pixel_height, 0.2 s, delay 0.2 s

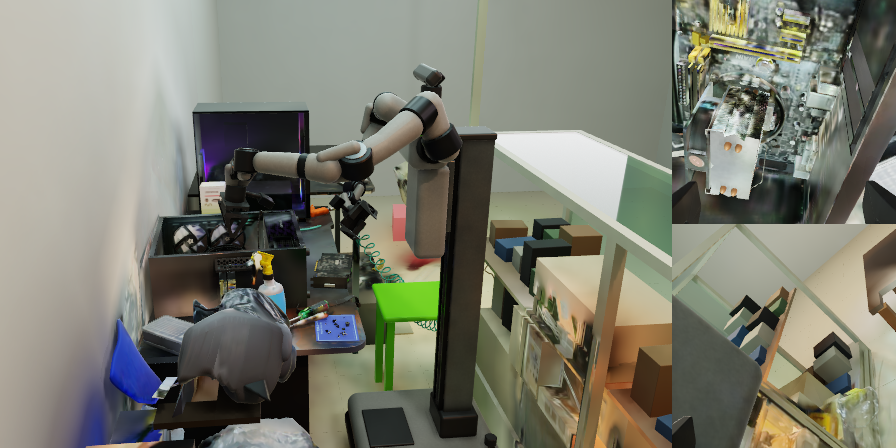R 94 707 1909, 33 2 -94, -65 73 -21, 79. L -295 626 1673, -18 98 4, 32 9 -94, 66. Camera 863, 0 34 94, 100 0 0

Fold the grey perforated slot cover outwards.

R368230145482535467501 L232233229497516504504
